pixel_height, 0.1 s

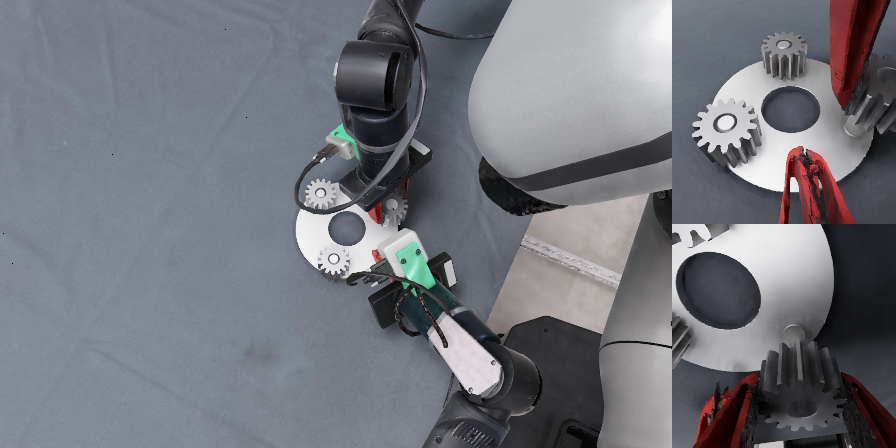R 72 753 310, 15 97 -19, 74 2 68, 42. L 58 772 248, -47 50 73, 84 0 54, 0. Camera 814, 0 93 36, 100 0 0

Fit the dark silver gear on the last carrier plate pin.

R392206062501500500486 L382258042500500500500
